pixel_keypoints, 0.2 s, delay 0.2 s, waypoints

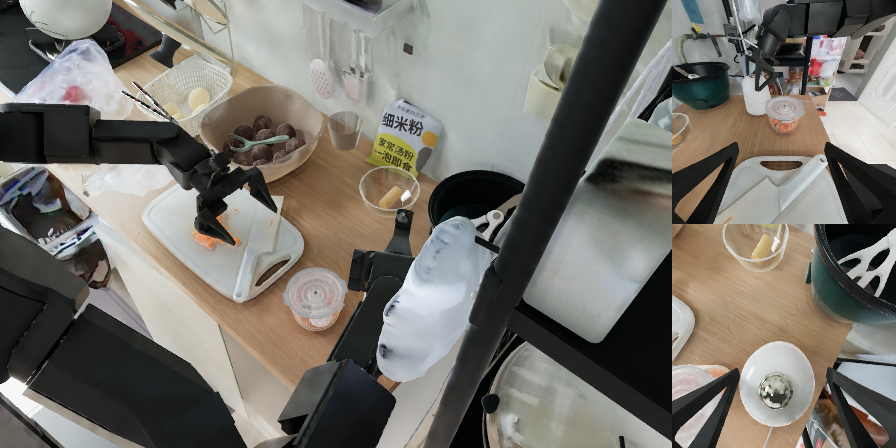R 103 94 998, 13 13 98, 98 16 -15, 99. L -151 -2 1042, 71 67 -21, -67 57 -47, 99. Camera 940, 0 -63 -78

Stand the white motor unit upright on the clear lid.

R554583516521580513591598514 L372432499390528498441470501
